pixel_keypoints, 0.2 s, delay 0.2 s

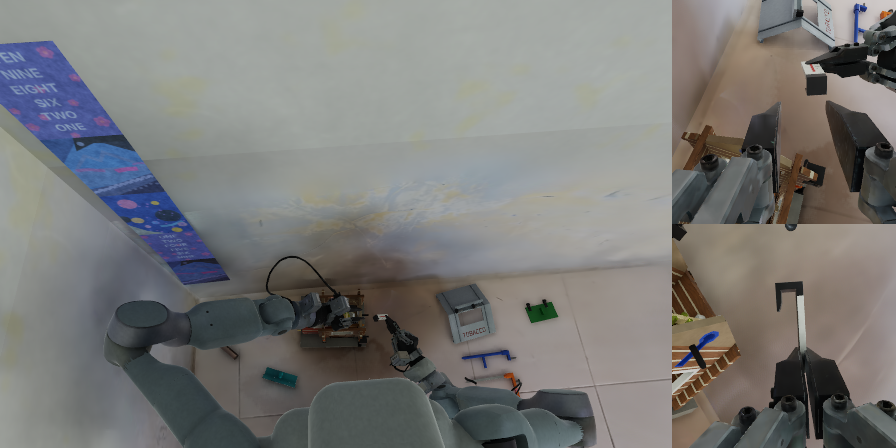R 159 294 1351, -53 -76 36, 51 -63 -58, 3. L 74 272 1303, 78 12 61, 30 79 -53, 27. Camera 1572, -1 -41 -91

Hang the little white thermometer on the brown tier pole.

R568687500546637498549633502 L493635500527647498522622502
